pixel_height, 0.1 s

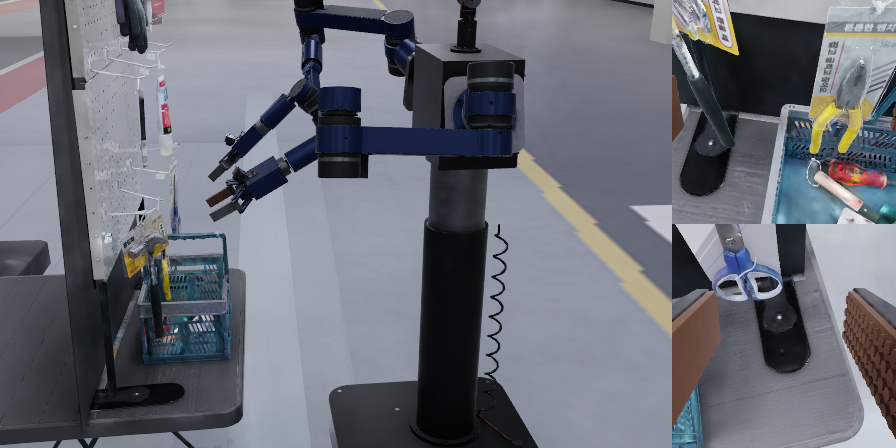R -324 599 2037, -70 71 4, 12 6 99, 49. L -275 556 1608, -86 48 -19, -24 -4 97, 75. Base. Camera 919, 0 34 94, 100 0 0

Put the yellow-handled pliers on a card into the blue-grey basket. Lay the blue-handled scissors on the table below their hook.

R214178312501500501499 L208212358499501501500 B500500500
